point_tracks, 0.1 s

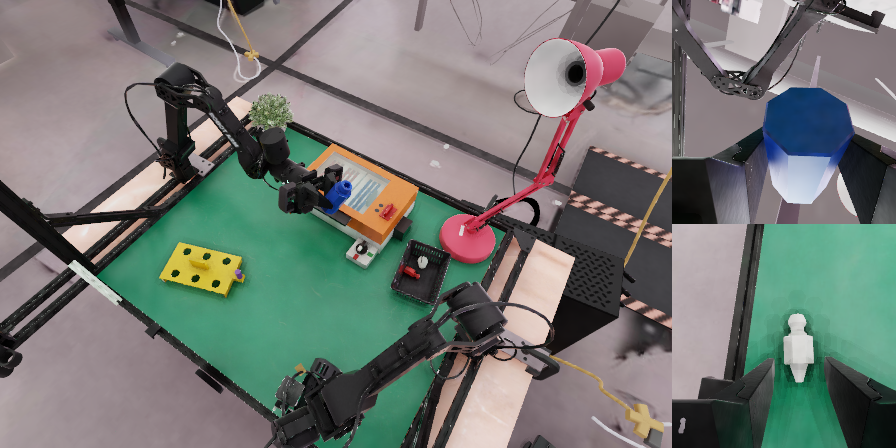R -83 377 813, -45 29 84, 46 -74 50, 32. L -2 -50 836, 72 48 -49, 68 -38 63, 38. Camera 914, 0 -55 -83
0: (320.3, 409.3, 0.712)
1: (290.5, 414.9, 0.800)
2: (302.9, 391.2, 0.826)
10: (297.9, 177.3, 0.895)
11: (344.1, 196.3, 0.854)
12: (325.7, 205.4, 0.817)

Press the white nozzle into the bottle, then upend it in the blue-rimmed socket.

0: (318.5, 408.9, 0.716)
1: (289.0, 414.7, 0.804)
2: (301.3, 390.9, 0.830)
10: (297.9, 177.3, 0.895)
11: (338.2, 199.2, 0.842)
12: (331.9, 202.3, 0.829)
